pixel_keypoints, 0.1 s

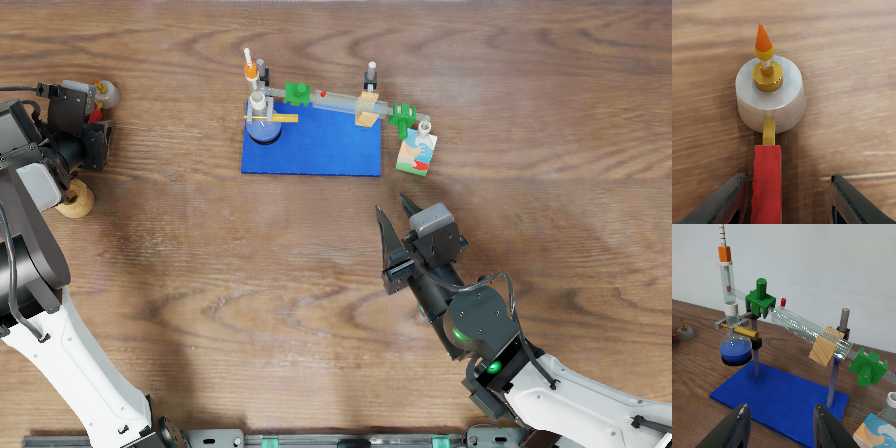R 70 -19 745, -45 -83 34, 89 -42 15, 31. L -390 -162 987, 15 -53 83, 98 20 -4, 40. Camera 906, 1 -32 -95

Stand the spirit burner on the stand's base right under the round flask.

R605603500540489501572466500 L224398507277355507245347507
